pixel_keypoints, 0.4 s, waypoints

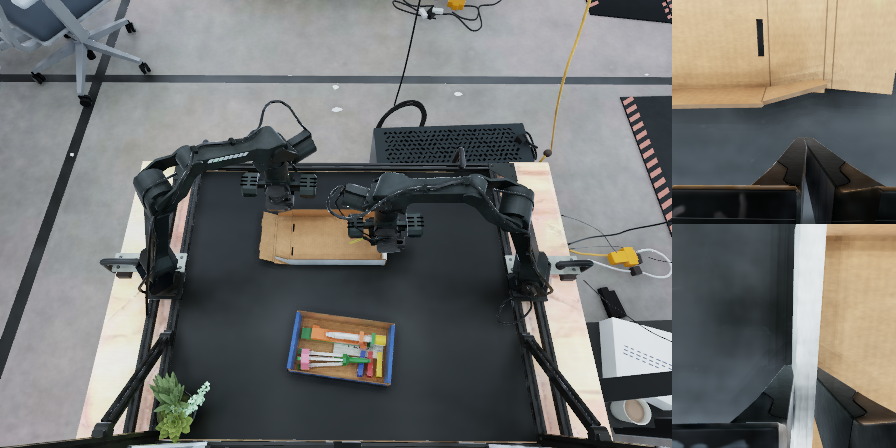R 129 32 1081, 7 43 90, -100 2 6, 9. L -145 -69 1088, -1 43 90, -100 -2 0, 0. Camera 1025, 0 -42 -91

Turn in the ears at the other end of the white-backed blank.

R549488500551518500544518500 L443435519444469518452469518
